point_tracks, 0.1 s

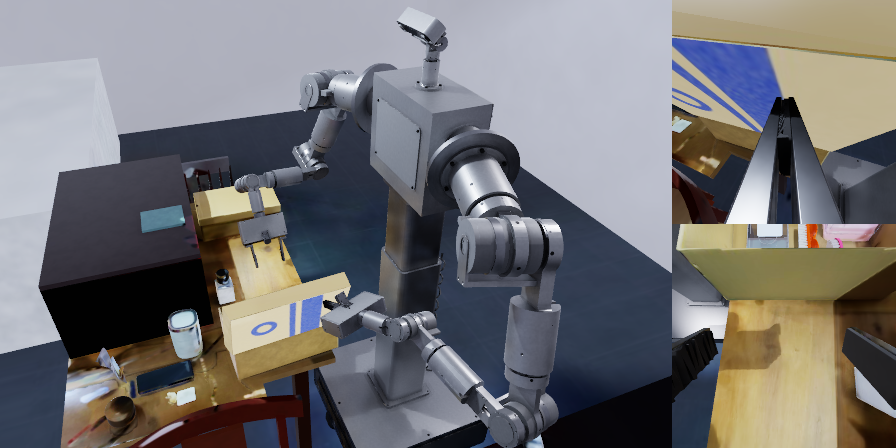R -243 136 1866, 22 97 5, -92 22 -32, 94. L -25 235 1481, -60 -9 80, 76 -36 53, 0. Base. Camera 1333, 0 -83 -56
0: (262.7, 229.3, 1.860)
1: (284.7, 257.3, 1.884)
2: (254.9, 264.8, 1.847)
10: (353.0, 313.7, 1.385)
11: (330.0, 302.9, 1.486)
12: (324.8, 305.9, 1.476)
base: (0.000, 0.000, 0.000)

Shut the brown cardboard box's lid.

0: (262.6, 229.3, 1.860)
1: (284.5, 257.3, 1.884)
2: (254.9, 264.8, 1.847)
10: (344.6, 297.2, 1.411)
11: (323.8, 289.2, 1.515)
12: (318.4, 292.1, 1.504)
